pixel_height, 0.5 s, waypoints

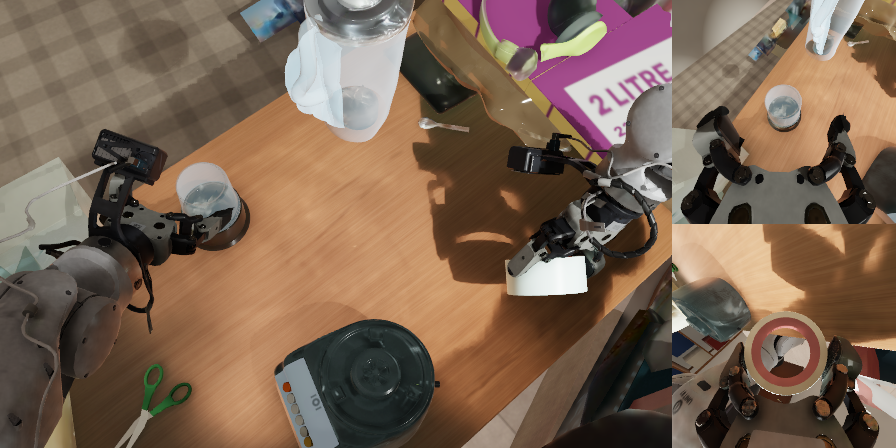R 260 747 289, -40 87 -28, 84 47 26, 104. L -192 695 367, 29 50 82, 94 0 -34, 120. Camera 847, 0 90 43, 100 0 0

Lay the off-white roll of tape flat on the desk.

R501274096542453530459 L182196152500500500501
